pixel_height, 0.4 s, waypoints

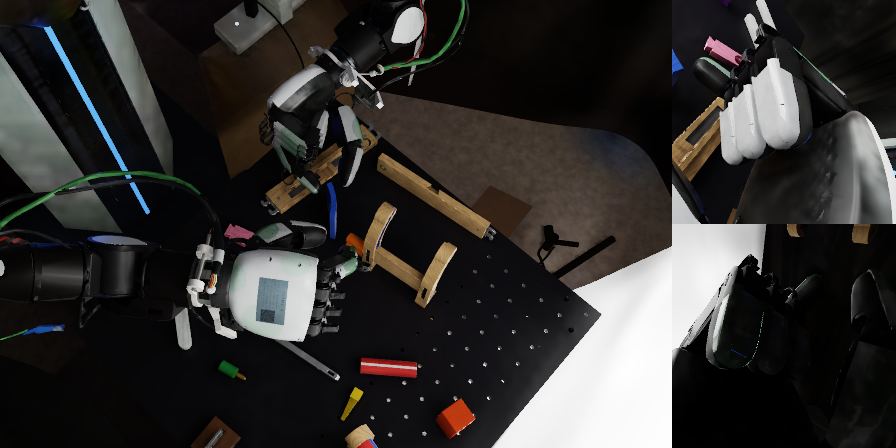R -4 755 309, 61 16 78, -79 18 58, 23, tips 38 96 69, 39 48 74, 24 75 5, 40 72 -8, 55 70 -20. L -10 838 434, 23 65 -73, -96 0 -30, 24, tips 17 -98 81, 18 -47 82, 14 -73 18, 31 -73 7, 48 -74 -3. Camera 913, 0 91 41, 100 0 0

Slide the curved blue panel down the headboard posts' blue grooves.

R363248094511500516507t500499500i500501500 L328187064499501500498t500500500i500500500
